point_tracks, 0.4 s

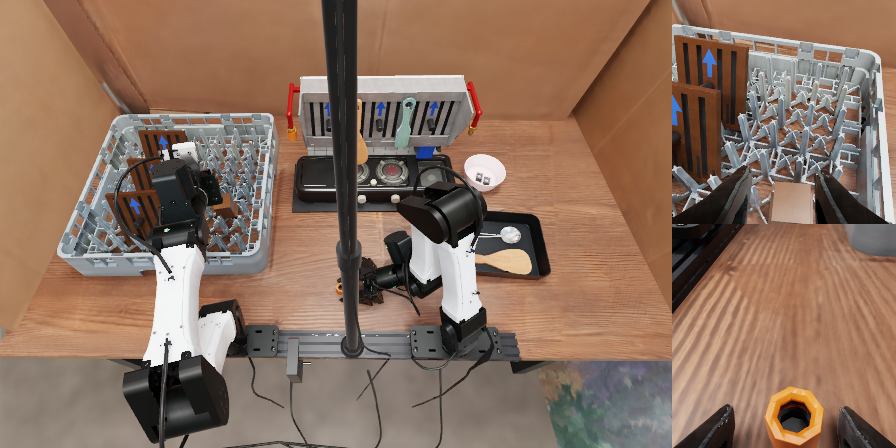R 19 166 911, -92 30 27, -11 -84 54, 45. L -301 -106 790, -19 -54 82, 98 -19 10, 30. Camera 880, -1 -52 -86
0: (388.8, 277.8, 0.879)
1: (345.0, 302.3, 0.894)
2: (341.8, 278.1, 0.929)
10: (190.7, 202.3, 0.691)
11: (210.0, 173.5, 0.792)
12: (186.9, 177.5, 0.787)

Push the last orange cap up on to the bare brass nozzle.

0: (388.2, 276.4, 0.880)
1: (344.4, 300.4, 0.897)
2: (341.4, 276.6, 0.930)
10: (190.8, 202.4, 0.691)
11: (210.0, 173.7, 0.792)
12: (187.1, 177.6, 0.787)
